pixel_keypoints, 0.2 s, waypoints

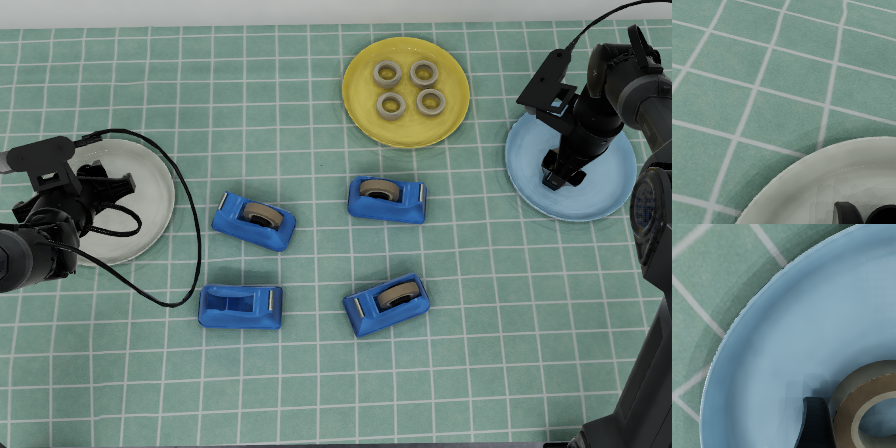R 313 -84 935, -3 35 94, 58 -76 30, 58. L -332 -66 894, -16 -47 87, 96 -26 4, 33. Camera 858, 3 -35 -93

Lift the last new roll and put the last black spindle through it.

R759345502712439503738380501 L234488500267418500232432500
